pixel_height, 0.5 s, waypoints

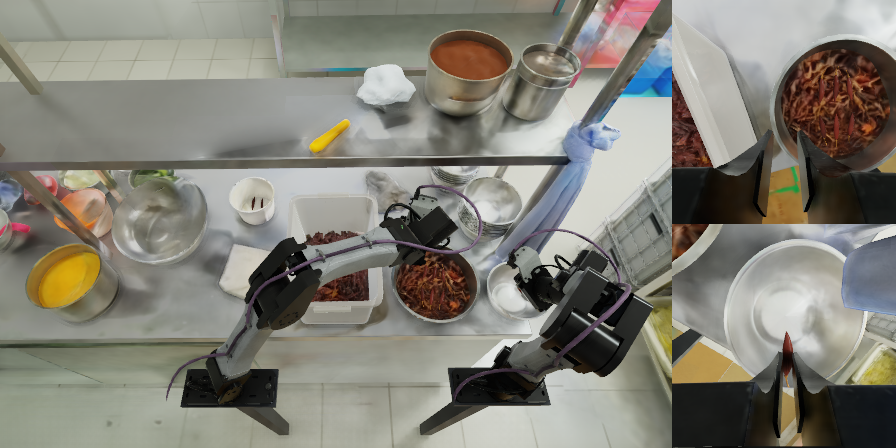R 474 965 397, -20 83 52, 77 -19 61, 9. L 165 868 474, 18 77 61, 95 2 -30, 23. Camera 1087, -1 84 54, 100 2 0

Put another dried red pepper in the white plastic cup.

R526294121500500500498 L428264107495510500501
